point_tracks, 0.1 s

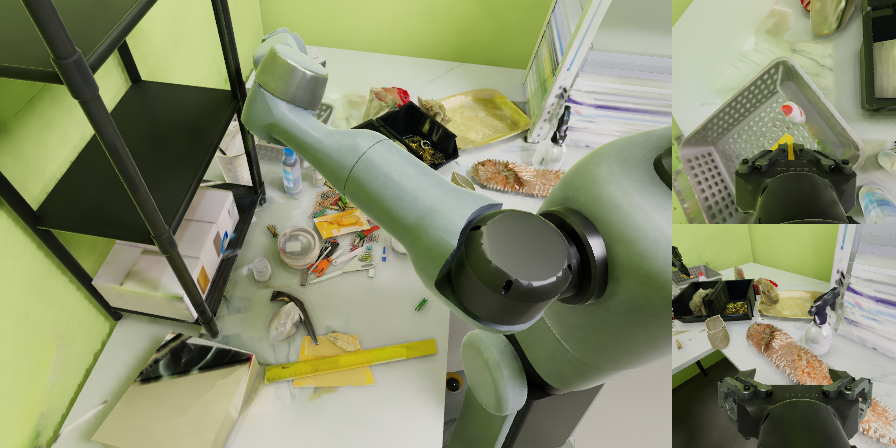R 597 -87 1002, -45 -20 87, 84 -41 35, 103. L -113 -261 1189, -3 27 96, 57 79 -21, 8. Camera 875, 0 -60 -80
0: (660.9, 192.5, 0.898)
1: (584.9, 195.7, 0.981)
2: (619.9, 175.1, 1.024)
10: (290.5, 101.3, 1.074)
11: (296.4, 129.6, 1.186)
12: (290.5, 121.6, 1.192)

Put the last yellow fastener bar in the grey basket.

10: (288.0, 103.5, 1.095)
11: (292.6, 128.9, 1.210)
12: (288.2, 123.5, 1.213)
